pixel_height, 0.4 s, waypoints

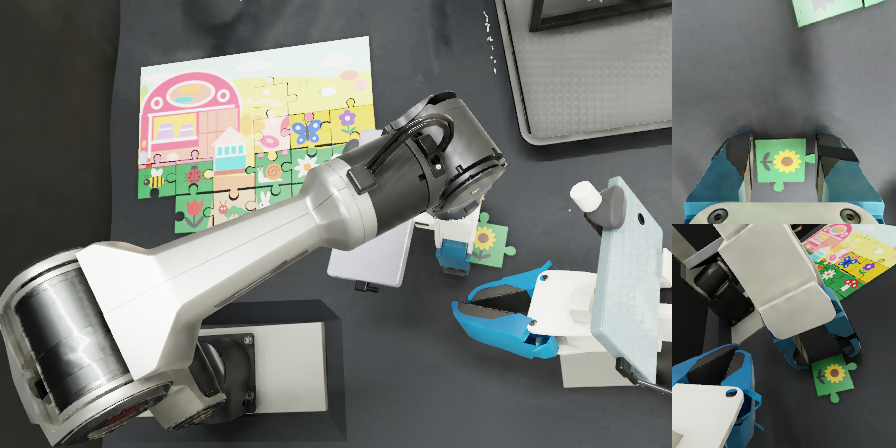R 40 598 42, -88 47 11, 33 42 85, 0. L 37 687 133, 5 100 1, 22 -2 98, 56. Camera 703, -16 96 21, 99 16 0

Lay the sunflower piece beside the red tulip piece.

R474308105500500500500 L463238012499500501501
